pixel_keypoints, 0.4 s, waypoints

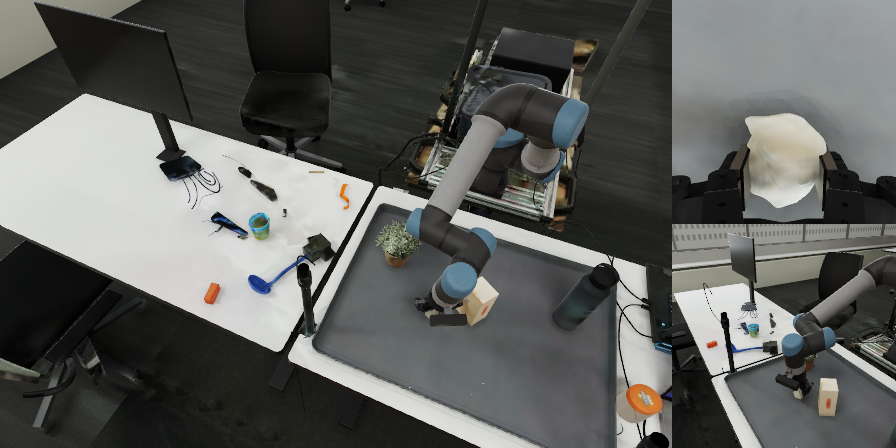R 285 249 1221, -1 42 91, -100 2 -3, 35. Camera 1138, 0 -64 -77

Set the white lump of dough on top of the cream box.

R640566403629587411622588412
